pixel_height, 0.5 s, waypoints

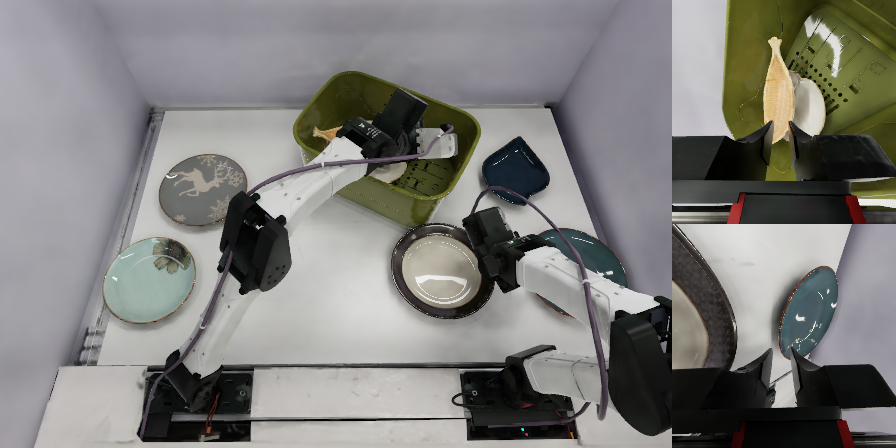R 396 793 327, 56 73 38, 74 -65 16, 29. L 120 686 591, 38 68 63, 13 64 -76, 24. Camera 854, 0 87 49, 100 0 0

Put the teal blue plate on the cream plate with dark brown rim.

R529279025499497502501 L368139219504493507501
